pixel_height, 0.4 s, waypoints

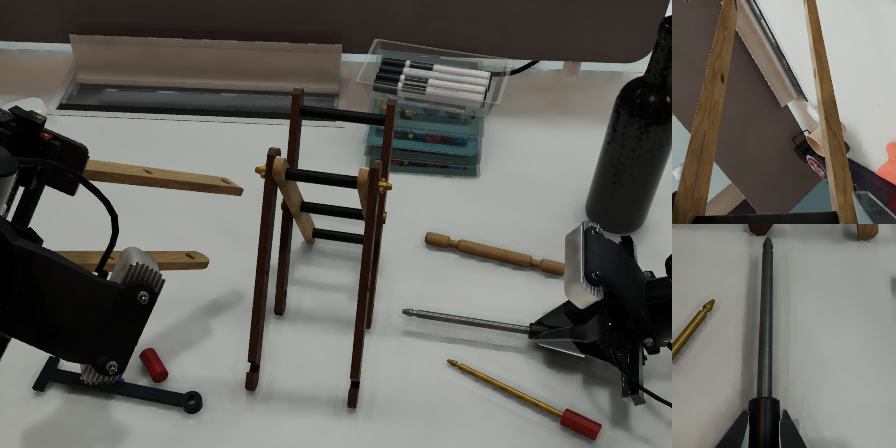R 204 602 482, -80 56 23, 20 -12 97, 16. L -194 351 372, 3 50 87, -45 78 -43, 80. Camera 625, 0 69 72, 100 0 0

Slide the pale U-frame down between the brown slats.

R550331023500500500484 L069202303504531548458
